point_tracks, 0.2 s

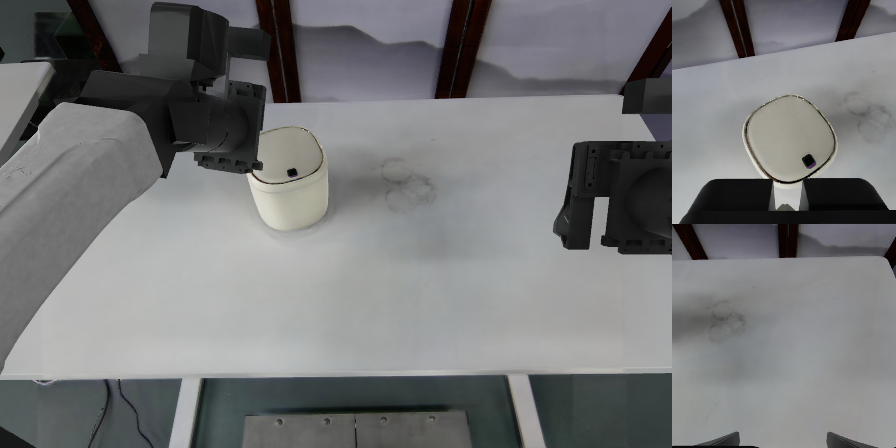R 284 6 473, 2 -19 98, 100 0 -2, 74. L -114 -80 576, 17 -16 97, 98 16 -14, 0. Camera 621, -3 -59 -81
0: (678.5, 258.3, 0.355)
1: (551.9, 229.1, 0.474)
2: (638.8, 229.1, 0.472)
10: (209.5, 166.7, 0.459)
11: (257.5, 165.1, 0.574)
12: (243.3, 163.0, 0.577)

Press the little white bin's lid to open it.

10: (233.7, 161.9, 0.490)
11: (276.3, 163.9, 0.605)
12: (262.9, 161.7, 0.608)
